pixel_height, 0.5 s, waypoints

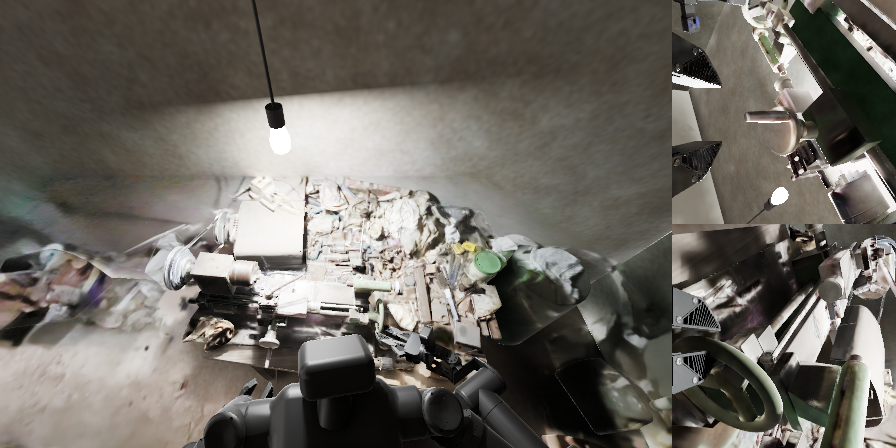R 151 1012 319, -78 37 51, 58 14 80, 19. L -242 1003 151, 49 -45 75, -74 -66 9, 51. Camera 1161, -1 78 62, 100 1 0

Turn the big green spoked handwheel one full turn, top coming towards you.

R379333112554494472496 L262385158500500500499
